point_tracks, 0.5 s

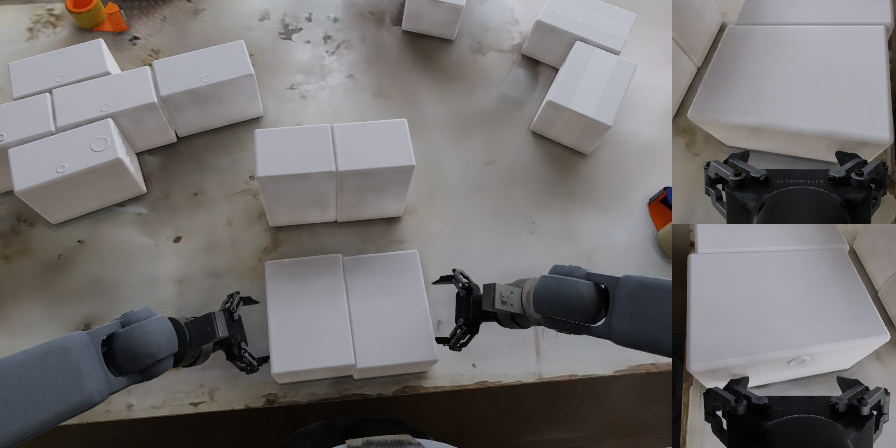R 184 170 947, -53 19 83, 11 -95 29, 102. L -134 202 933, 48 10 87, 30 92 -27, 102. Camera 996, 0 -42 -91
0: (477.4, 308.0, 0.848)
1: (428.4, 342.6, 0.930)
2: (431.6, 280.3, 0.965)
10: (224.1, 334.8, 0.829)
11: (274.8, 359.8, 0.917)
12: (258.6, 298.4, 0.950)

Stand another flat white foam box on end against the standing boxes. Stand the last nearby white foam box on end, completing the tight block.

0: (474.5, 308.5, 0.844)
1: (425.0, 343.9, 0.924)
2: (427.4, 281.1, 0.960)
10: (228.1, 335.1, 0.825)
11: (279.6, 360.6, 0.911)
12: (263.6, 298.5, 0.944)
